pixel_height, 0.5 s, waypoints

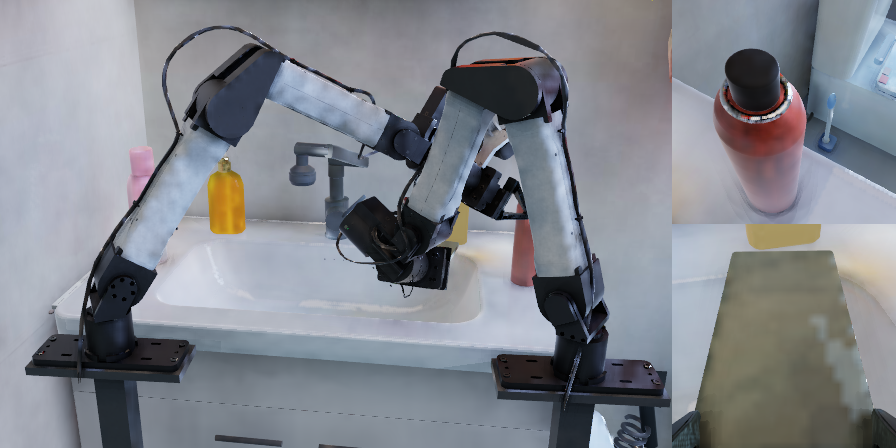R 144 495 1139, 32 40 86, 94 -1 -34, 65. L 271 378 1121, 78 53 33, 39 0 -92, 92. Camera 659, 0 35 94, 100 0 0

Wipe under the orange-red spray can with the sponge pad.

R422265165499499500460 L506196291502498496501
